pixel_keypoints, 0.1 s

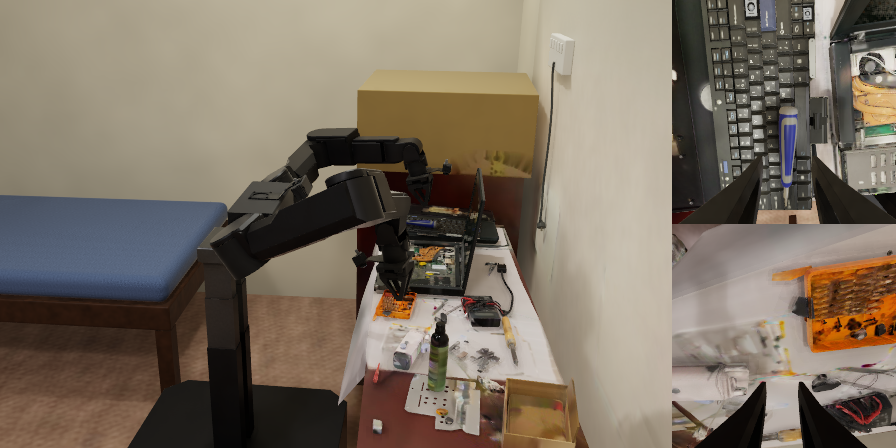R 153 167 1656, 16 94 29, 39 -33 86, 24. L 279 -73 2174, 28 92 29, -27 36 -89, 37. Base. Camera 807, 0 -94 -34

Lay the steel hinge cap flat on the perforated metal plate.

R558527517563601518568593515 L579411500587471498590460502 B500500499
